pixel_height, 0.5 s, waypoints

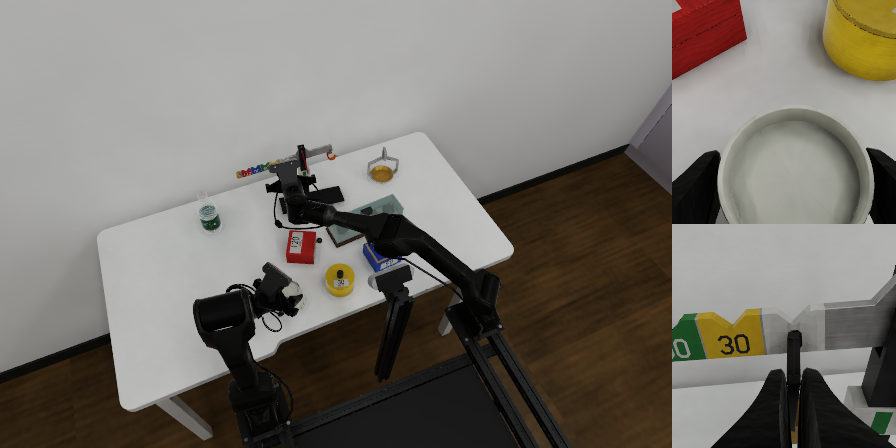R -146 999 901, -21 36 91, 97 -3 23, 6. L -125 1110 564, 48 65 59, 77 1 -63, 59. Camera 1181, 0 81 58, 100 0 0

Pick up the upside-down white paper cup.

R287172183500500500519 L290287096501500501499
